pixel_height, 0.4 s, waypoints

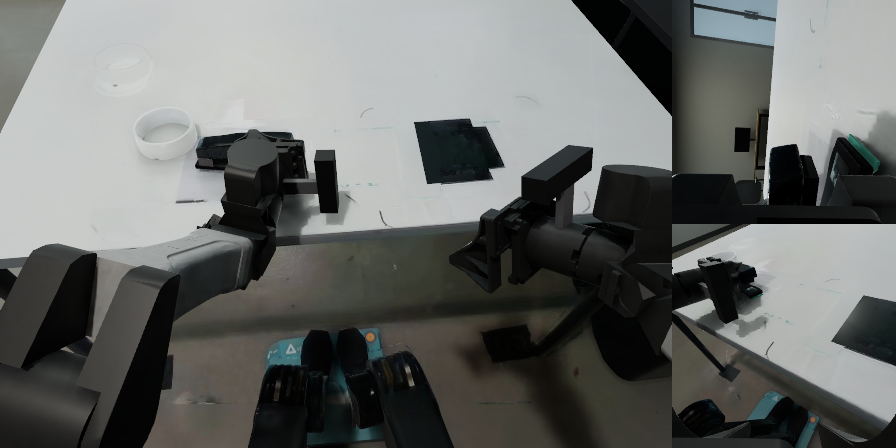R 199 475 312, -60 48 65, 77 11 63, 66. L -115 475 509, 9 18 98, 10 98 -19, 22. Camera 521, 3 80 59, 100 -3 0

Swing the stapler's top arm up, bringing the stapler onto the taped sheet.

R477229074514499501501 L246146041496494502478
